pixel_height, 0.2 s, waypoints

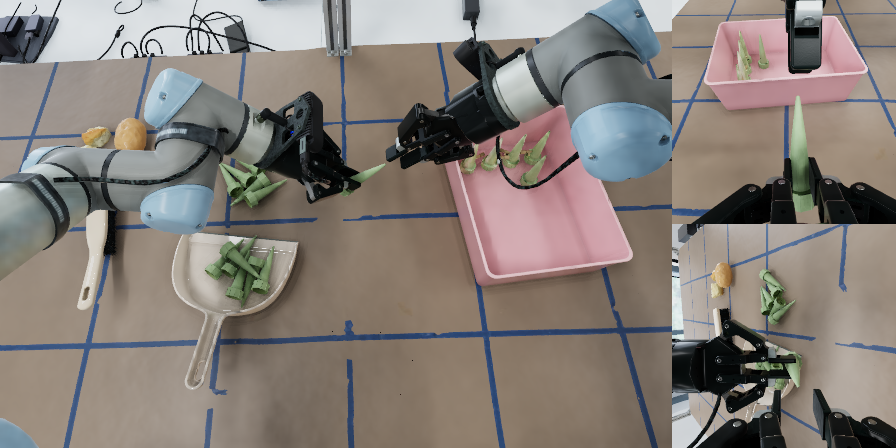R 72 558 365, -72 70 -2, 70 72 2, 32. L -3 622 365, 72 69 2, 3 0 -100, 18. Camera 797, -4 91 42, 100 5 0

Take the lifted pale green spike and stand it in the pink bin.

R390162223499499501499 L352180175500500500482
